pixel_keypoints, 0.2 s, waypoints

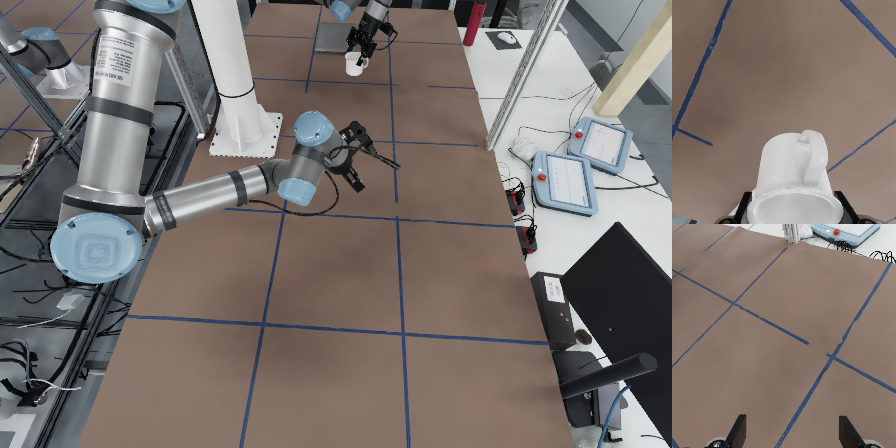R 47 -142 1025, 33 18 93, 51 79 -34, 88. L 68 -661 1423, -43 71 56, 52 70 -49, 78. Camera 994, 1 -58 -82

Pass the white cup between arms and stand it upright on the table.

R502370551505369542528402550 L534226467528279471516271454
